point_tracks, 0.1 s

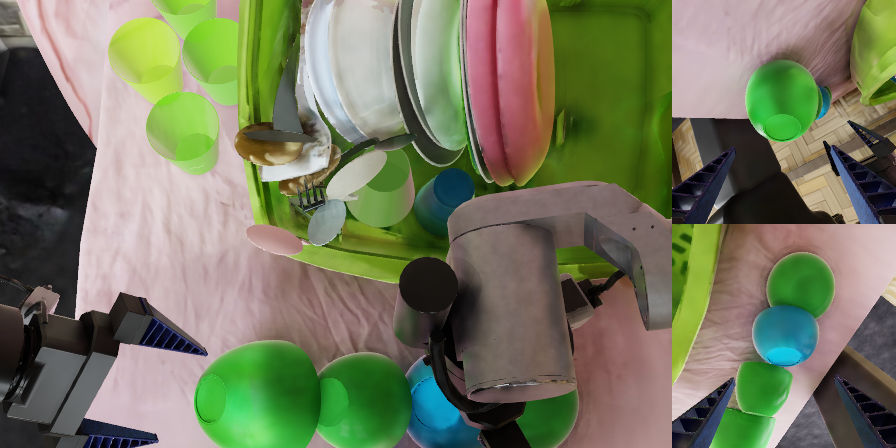R 111 147 810, 7 33 94, 46 83 -32, 102. L -153 158 821, 77 26 59, 49 -83 -28, 103. Camera 974, 0 -22 -98
0: (465.6, 360.7, 0.697)
1: (424.1, 326.3, 0.830)
2: (490.6, 444.6, 0.791)
10: (48.3, 373.0, 0.751)
11: (201.1, 341.1, 0.804)
12: (143.8, 443.2, 0.838)

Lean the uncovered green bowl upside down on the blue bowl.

0: (465.8, 360.6, 0.697)
1: (423.9, 325.9, 0.830)
2: (491.0, 445.0, 0.791)
10: (35.9, 372.3, 0.746)
11: (190.6, 340.1, 0.799)
12: (132.8, 443.6, 0.833)
